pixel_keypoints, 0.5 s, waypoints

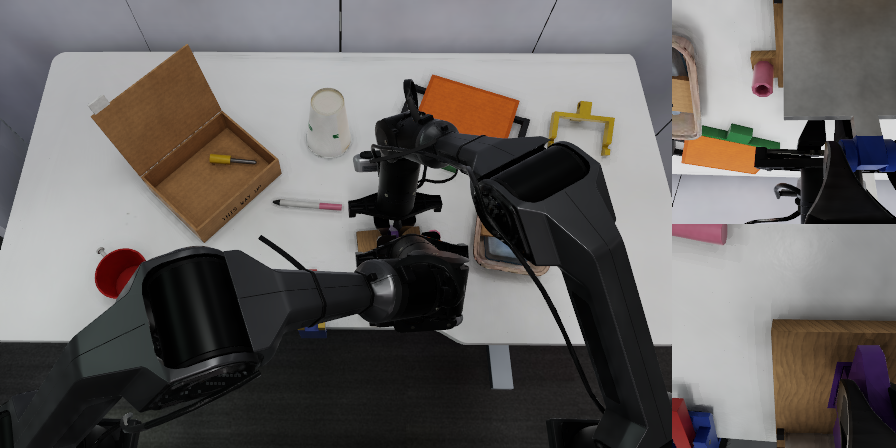R 92 15 872, 0 61 79, 100 -6 5, 12. L 96 34 751, -3 -13 99, -100 8 -2, 28. Camera 857, -1 -39 -92

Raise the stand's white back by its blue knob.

R562442496550517495562515495 L582561500552538500581534500
